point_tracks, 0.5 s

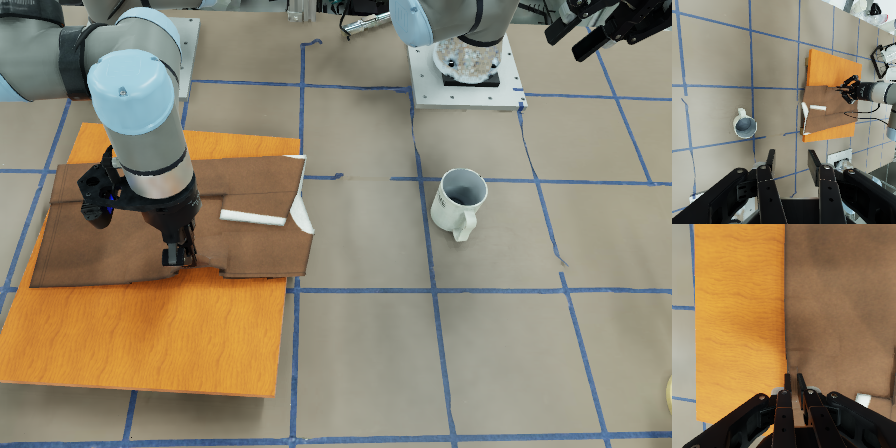R -218 48 724, -6 61 79, -9 -79 60, 11. L 256 -201 538, -51 44 74, -86 -24 -46, 43. Camera 799, 7 -49 -87
0: (171.2, 204.8, 0.629)
1: (187.4, 265.8, 0.714)
2: (189.2, 248.0, 0.733)
10: (683.5, -52.9, 0.449)
11: (550.9, 28.6, 0.523)
12: (588.0, 52.1, 0.552)

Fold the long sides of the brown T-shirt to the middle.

0: (170.3, 137.1, 0.640)
1: (183.8, 215.9, 0.705)
2: (185.7, 207.8, 0.721)
10: (683.4, -52.6, 0.449)
11: (550.9, 28.8, 0.523)
12: (587.8, 52.1, 0.552)
